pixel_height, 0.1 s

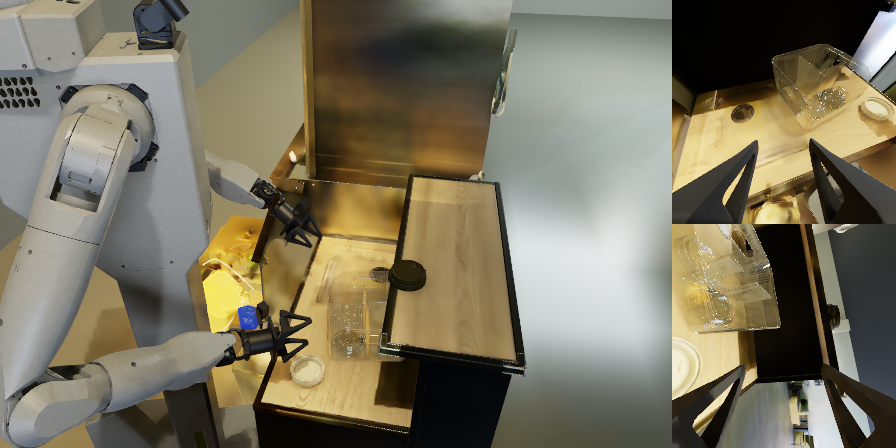R -77 950 909, 93 9 35, 15 -98 -16, 89. L -69 951 1303, 75 51 -43, -50 0 -87, 60. Camera 1135, 0 56 83, 100 0 0

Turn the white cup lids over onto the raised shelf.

R297337171521499508501 L314240184500500500499
